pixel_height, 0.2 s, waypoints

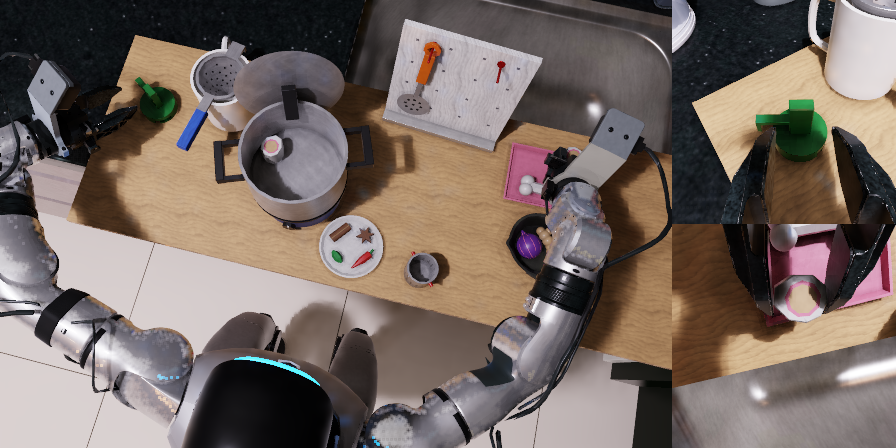R 343 790 301, 33 64 70, -90 -1 43, 32. L -305 759 375, 70 35 62, 67 -1 -74, 36. Camera 848, 0 97 25, 100 0 0

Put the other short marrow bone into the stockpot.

R578152089499494500468 L122101089500500500501
